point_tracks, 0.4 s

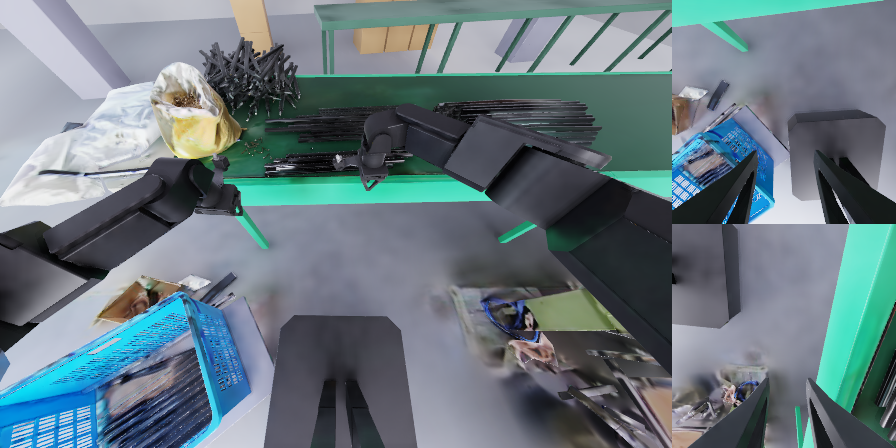R 97 -123 576, 0 51 86, -9 -86 51, 31. L -283 -33 506, 1 34 94, 100 7 -4, 47. Base. Camera 554, 0 -51 -86
0: (374.7, 150.8, 0.472)
1: (369.2, 190.2, 0.563)
2: (366.2, 177.8, 0.588)
10: (200.4, 188.5, 0.393)
11: (243.3, 212.4, 0.505)
12: (218.9, 210.8, 0.507)
base: (0.000, 0.000, 0.000)

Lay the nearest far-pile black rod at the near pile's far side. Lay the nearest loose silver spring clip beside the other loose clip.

0: (374.5, 150.7, 0.472)
1: (369.1, 190.3, 0.563)
2: (366.1, 177.7, 0.589)
10: (200.4, 188.6, 0.393)
11: (243.5, 212.5, 0.505)
12: (218.7, 210.8, 0.507)
base: (0.019, 0.000, 0.000)
